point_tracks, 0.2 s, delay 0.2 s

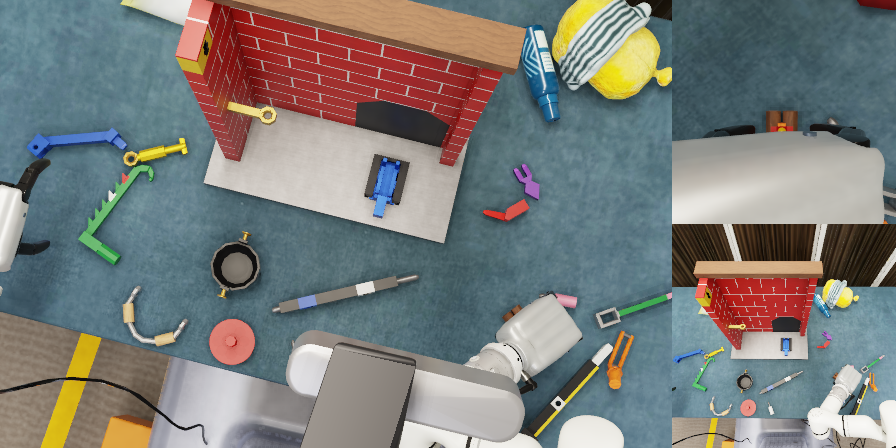R 274 140 1327, -13 -5 99, 80 -59 8, 51, tips -13 65 130, -12 136 137, -17 90 80, -35 89 75, -54 94 72. L -393 -30 1208, 51 -23 83, 10 -94 -32, 102, tips 20 37 128, 20 154 137, 24 86 78, 40 87 71, 58 93 65. Camera 1360, 0 -18 -98
0: (551.7, 332.6, 1.208)
1: (502.6, 333.1, 1.324)
2: (540.5, 304.2, 1.330)
3: (-0.013, 0.065, 0.130)
4: (-0.012, 0.136, 0.137)
5: (-0.017, 0.090, 0.080)
6: (-0.035, 0.089, 0.075)
7: (-0.054, 0.094, 0.072)
10: (-32.6, 222.3, 1.108)
11: (42.9, 158.0, 1.188)
12: (43.3, 244.3, 1.227)
13: (0.020, 0.037, 0.128)
14: (0.020, 0.154, 0.137)
15: (0.024, 0.086, 0.078)
16: (0.040, 0.087, 0.071)
17: (0.058, 0.093, 0.065)

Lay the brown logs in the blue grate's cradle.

0: (548.0, 331.4, 1.223)
1: (497.9, 333.3, 1.339)
2: (538.9, 302.0, 1.345)
4: (-0.012, 0.135, 0.137)
